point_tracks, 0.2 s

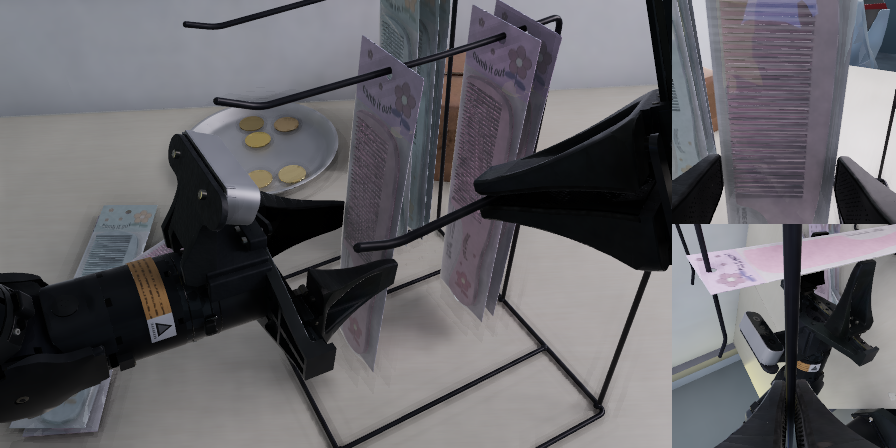R 78 -15 252, -76 5 65, 30 91 28, 4. L 12 14 413, 87 -25 43, 49 60 -64, 61. Camera 450, -4 -72 -69
0: (899.8, 154.6, 0.173)
1: (509.0, 162.6, 0.248)
2: (520.8, 214.4, 0.255)
10: (188.2, 293.8, 0.362)
11: (383.4, 281.1, 0.388)
12: (326.1, 210.8, 0.439)

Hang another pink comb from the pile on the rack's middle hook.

0: (899.8, 153.9, 0.173)
1: (509.9, 167.4, 0.249)
2: (519.7, 210.3, 0.254)
10: (239.3, 277.7, 0.376)
11: (424.8, 257.3, 0.397)
12: (369.3, 195.1, 0.445)
